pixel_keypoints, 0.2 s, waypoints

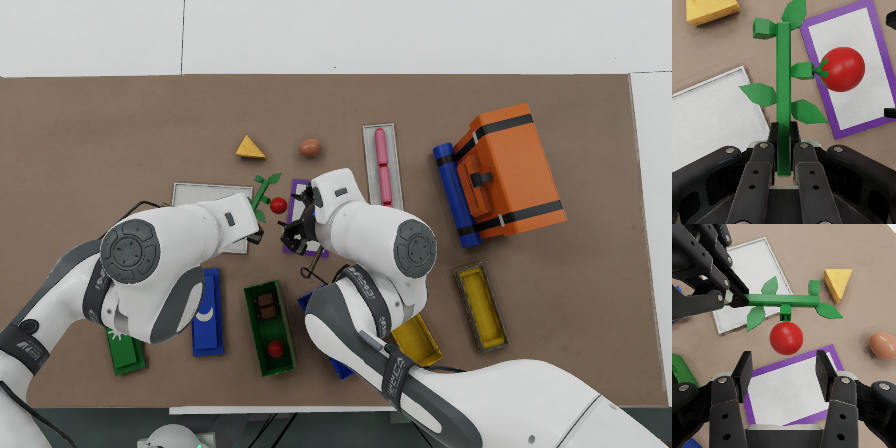R -91 -26 724, -57 -17 81, 43 -90 12, 57. L -184 -10 740, 12 -12 99, 90 43 -6, 11. Camera 870, -1 -12 -99

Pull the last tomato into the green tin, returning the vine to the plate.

R479491529439504525457449525 L384504500415496500405490500
